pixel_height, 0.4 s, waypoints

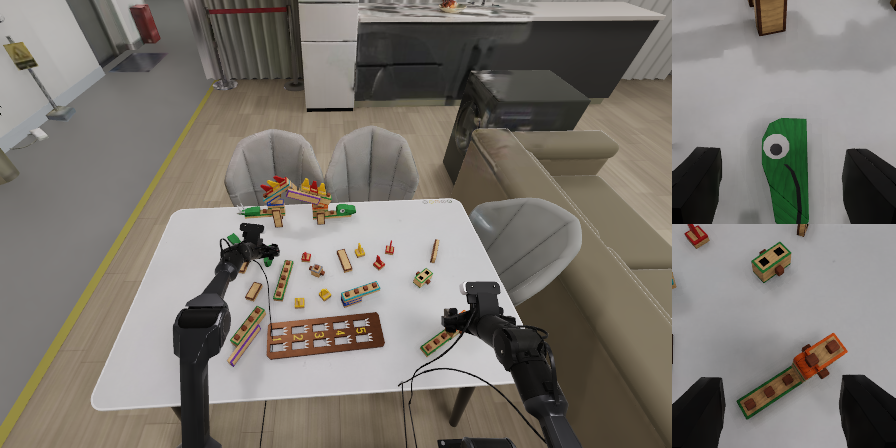R 311 679 348, 1 76 66, 100 -1 0, 60. L -251 835 677, 14 71 69, 98 0 -20, 64. Camera 907, 0 72 69, 100 0 0

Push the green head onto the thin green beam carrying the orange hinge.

R464311232503500500501 L265248071500500500499
